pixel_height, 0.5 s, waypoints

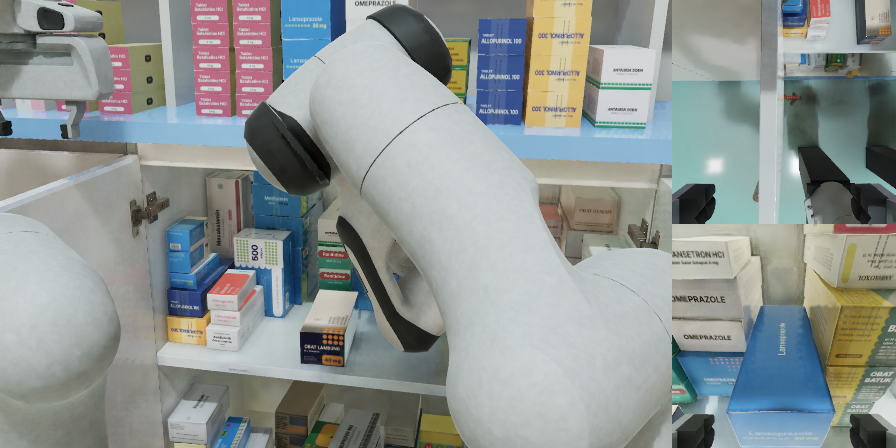R 145 425 1112, 18 57 80, 98 -1 -21, 76. L -363 127 811, 0 100 -1, 98 0 -21, 78. Camera 563, 0 29 96, 100 0 0

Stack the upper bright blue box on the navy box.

R419266136502500500501 L036128436500500500500
